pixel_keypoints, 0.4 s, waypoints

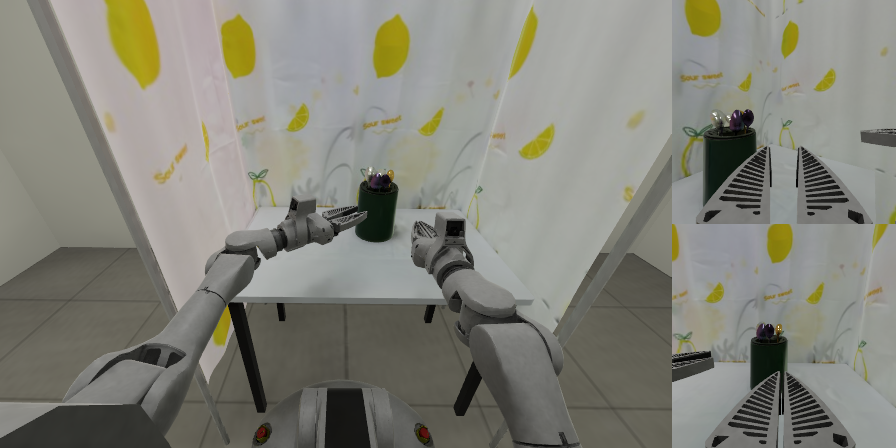R 216 5 706, 0 -38 93, 100 1 0, 2. L 64 -33 786, 83 -28 49, 56 41 -72, 35. Base. Camera 591, 0 -86 -50

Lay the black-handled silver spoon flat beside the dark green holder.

R598534501578503500587503501 L487500501527488505517479497 B519500500
